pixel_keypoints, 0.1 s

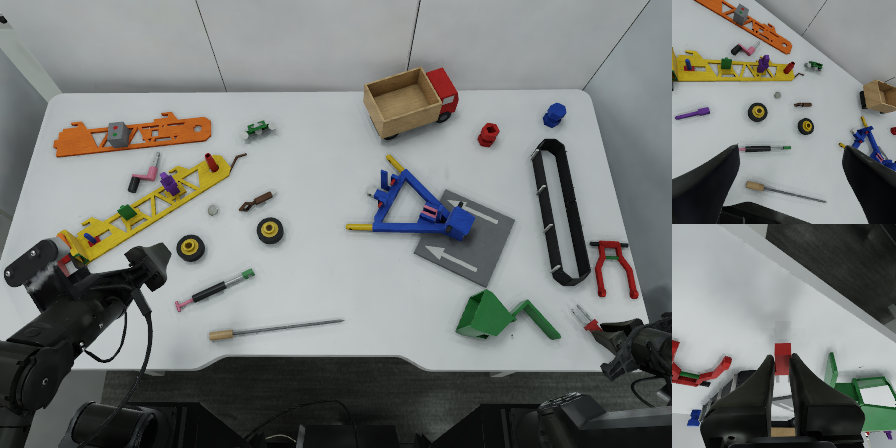R 444 182 793, -26 -3 96, -82 53 -21, 12. L -262 59 623, 12 -35 93, 82 -49 -29, 89. Camera 847, -2 -40 -92

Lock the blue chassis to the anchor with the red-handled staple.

R826673457765639464755650468 L244639500332535499272596501
